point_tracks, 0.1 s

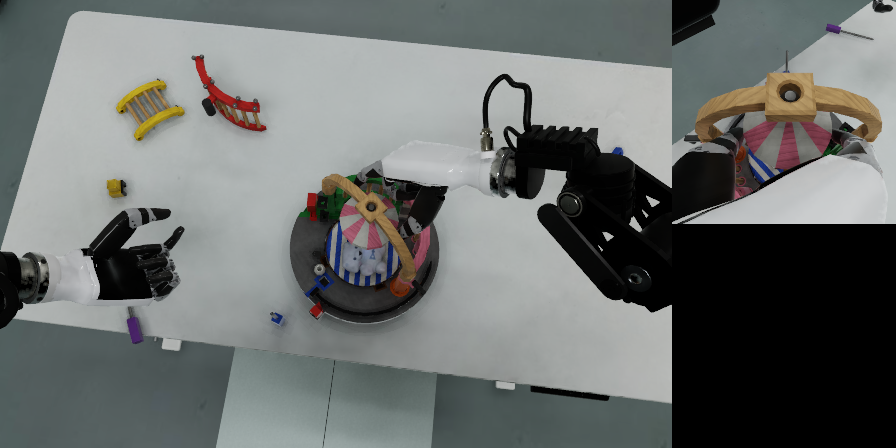R 52 -8 659, -58 66 47, -64 -73 23, 72, tips -26 118 206, -29 201 209, -39 127 163, -60 130 156, -82 134 150. L -215 -2 657, 60 -72 34, 13 50 85, 37, tips 28 111 189, 30 183 200, 37 127 148, 58 132 142, 80 136 135. Camera 773, -1 -29 -96
0: (438.5, 150.5, 0.602)
1: (399.8, 243.9, 0.648)
2: (353.2, 192.7, 0.669)
3: (-0.026, 0.118, 0.206)
4: (-0.029, 0.201, 0.209)
5: (-0.039, 0.127, 0.163)
6: (-0.060, 0.130, 0.156)
7: (-0.082, 0.134, 0.150)
10: (101.0, 293.3, 0.617)
11: (179.5, 232.9, 0.681)
12: (161.9, 210.8, 0.633)
13: (0.028, 0.111, 0.189)
14: (0.030, 0.183, 0.200)
15: (0.037, 0.127, 0.148)
16: (0.058, 0.132, 0.142)
17: (0.080, 0.136, 0.135)

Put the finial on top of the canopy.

0: (439.5, 147.4, 0.594)
1: (388.9, 229.6, 0.645)
2: (364.2, 202.6, 0.656)
10: (101.1, 293.5, 0.617)
11: (179.9, 233.5, 0.683)
12: (161.3, 210.2, 0.632)
